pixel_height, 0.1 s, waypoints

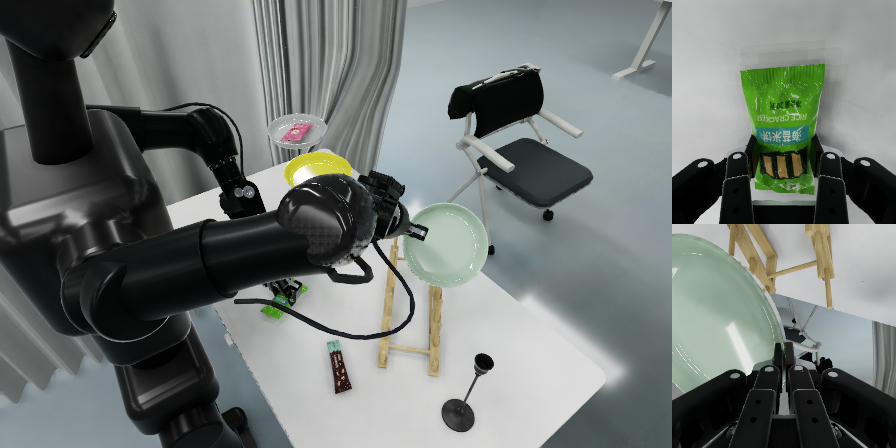R 151 613 636, 42 73 54, -82 6 57, 5. L -134 884 656, 14 99 1, -83 11 55, 45. Camera 901, 0 68 73, 100 0 0

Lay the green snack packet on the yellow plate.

R413241301485493496495 L284289050501499499497
